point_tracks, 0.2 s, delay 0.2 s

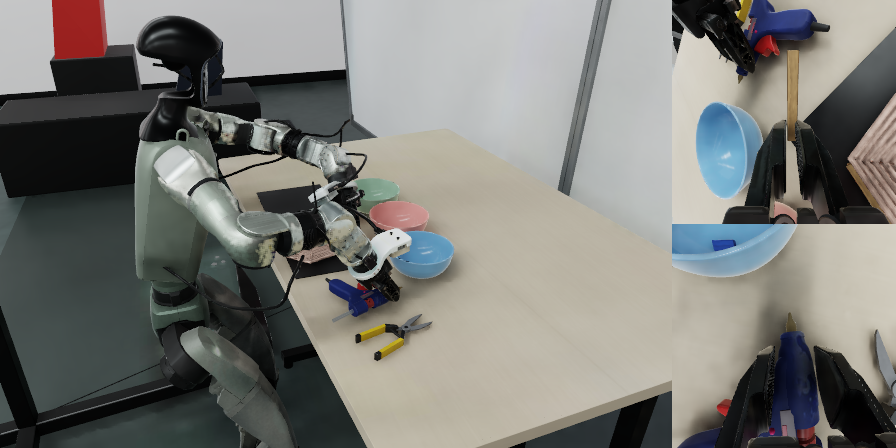R 98 128 1050, 48 59 65, 52 41 -75, 30. L 33 25 1143, 22 94 -27, -74 34 59, 7. Camera 628, -1 -88 -47
0: (359.7, 257.4, 0.971)
1: (380.6, 286.1, 1.069)
2: (396.6, 299.6, 1.031)
10: (339.2, 182.2, 1.175)
11: (347.2, 238.7, 1.151)
12: (357.2, 234.3, 1.135)

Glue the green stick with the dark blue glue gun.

0: (359.6, 260.3, 0.972)
1: (377.4, 285.7, 1.077)
2: (399.3, 304.3, 1.027)
10: (336.3, 186.5, 1.178)
11: (340.2, 243.9, 1.170)
12: (346.6, 242.4, 1.155)
